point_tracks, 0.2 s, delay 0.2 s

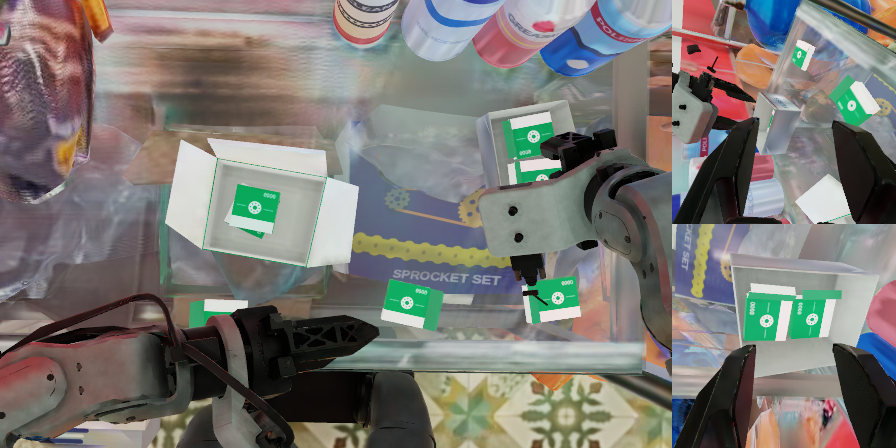R 182 -41 624, -11 -23 97, -23 -94 -24, 42. L 11 88 576, 88 -6 47, -43 33 84, 43. Camera 699, 5 -1 -100
0: (628.0, 202.7, 0.508)
1: (563.7, 209.3, 0.632)
2: (551.7, 137.5, 0.616)
10: (197.7, 363.2, 0.519)
11: (332.6, 347.9, 0.602)
12: (369.7, 331.2, 0.549)

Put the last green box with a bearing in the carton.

0: (639.0, 271.9, 0.512)
1: (578.1, 285.6, 0.634)
2: (566.4, 211.6, 0.628)
10: (197.8, 363.2, 0.519)
11: (332.9, 347.8, 0.602)
12: (369.7, 331.3, 0.549)
